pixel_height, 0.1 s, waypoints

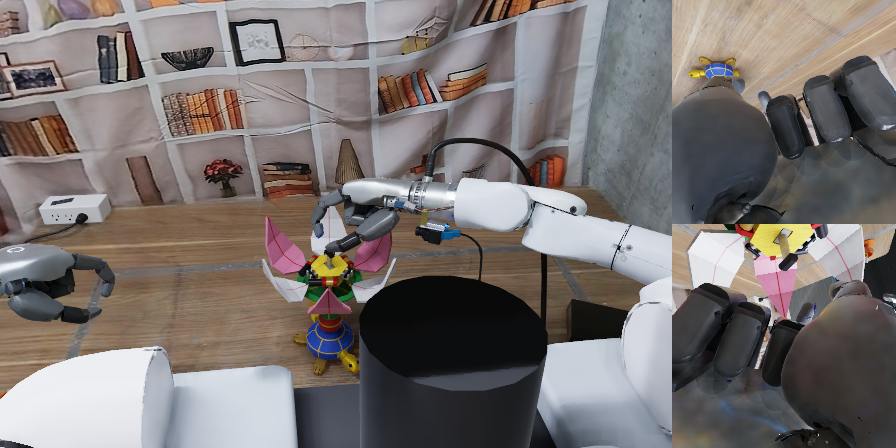R -19 538 686, -65 71 -27, 50 13 -85, 22, tips -31 -156 226, -28 -184 226, -7 -148 128, 12 -151 122, 32 -151 116. L -347 572 584, 44 88 16, 8 -22 97, 21, tips -40 152 229, -40 181 229, -12 147 136, 10 150 133, 29 151 125. Camera 813, 0 59 81, 100 0 0

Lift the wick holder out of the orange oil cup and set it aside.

R324241275500500500502t500499500i500500500 L073316222498484491503t500501500i500499500r500500500
